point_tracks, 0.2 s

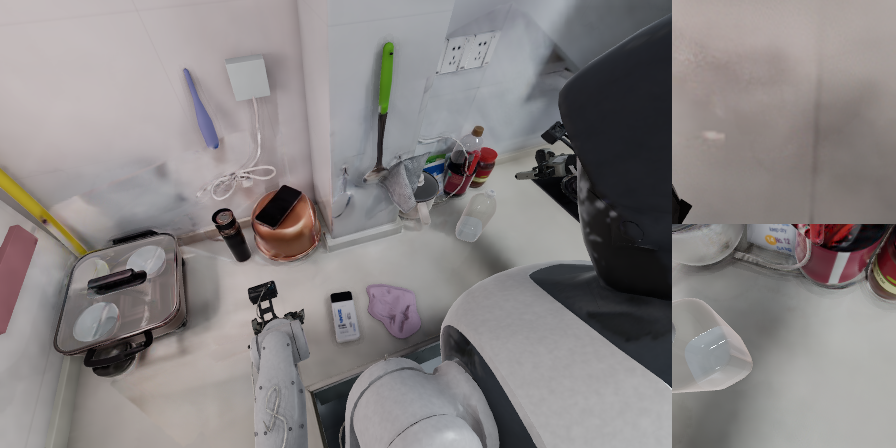R 580 -176 869, -54 -12 83, 74 -53 41, 121. L -156 270 788, -20 12 97, 93 -29 23, 120. Camera 1071, -1 -61 -79
0: (572.8, 164.7, 0.769)
1: (513.4, 177.5, 0.840)
2: (534.7, 157.1, 0.898)
10: (280.7, 331.2, 0.672)
11: (304.2, 311.4, 0.804)
12: (255.3, 329.9, 0.773)

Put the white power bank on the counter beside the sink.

10: (293.8, 323.5, 0.685)
11: (316.3, 305.5, 0.817)
12: (268.1, 321.1, 0.789)
